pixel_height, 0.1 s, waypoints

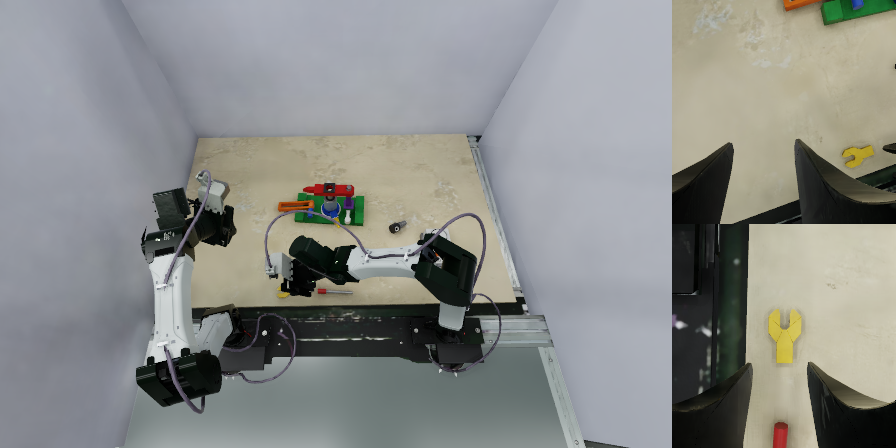R -135 892 284, -74 67 -6, -6 2 100, 41. L -302 748 399, 24 69 68, 94 0 -33, 47. Camera 966, -1 88 48, 100 1 0

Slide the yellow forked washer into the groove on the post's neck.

R291287056503503500501 L226228217500500499499
